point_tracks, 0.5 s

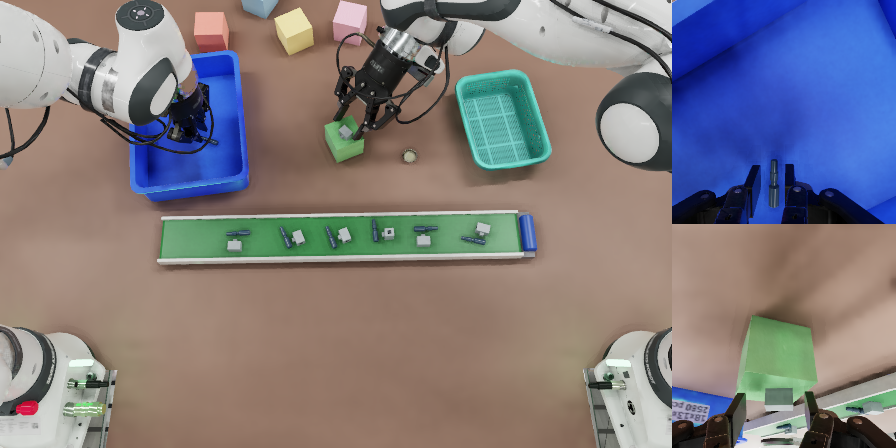R 25 -193 1088, -50 70 51, 69 68 -26, 50. L -281 -191 1141, 2 34 94, 36 -88 31, 22. Camera 1038, -2 -34 -94
0: (381.8, 74.9, 1.027)
1: (336.5, 114.9, 1.097)
2: (361.1, 137.3, 1.079)
10: (183.6, 99.6, 1.028)
11: (204.1, 123.2, 1.147)
12: (195.3, 139.9, 1.134)

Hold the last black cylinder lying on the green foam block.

0: (383.7, 76.5, 1.028)
1: (345.8, 123.2, 1.092)
2: (356.2, 132.5, 1.085)
10: (185.2, 103.5, 1.041)
11: (205.3, 126.4, 1.160)
12: (196.7, 143.0, 1.147)
